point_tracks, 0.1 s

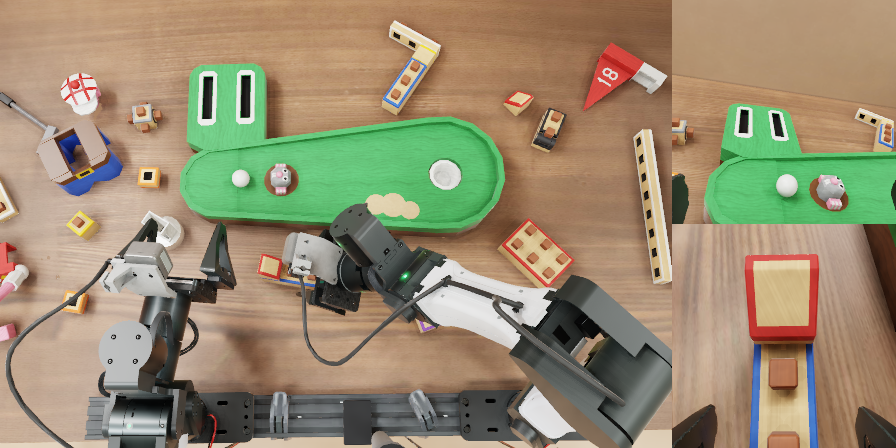R -42 76 880, -67 9 74, 19 -94 28, 66. L -199 8 756, 13 -93 35, 97 4 -26, 99. Camera 907, -1 -28 -96
0: (364.1, 271.6, 0.792)
1: (303.2, 301.1, 0.868)
2: (314.4, 247.0, 0.893)
10: (163.7, 319.5, 0.714)
11: (226.7, 231.8, 0.741)
12: (145.7, 227.8, 0.771)

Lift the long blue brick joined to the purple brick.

0: (355.6, 271.7, 0.804)
1: (296.0, 301.0, 0.879)
2: (306.6, 247.9, 0.903)
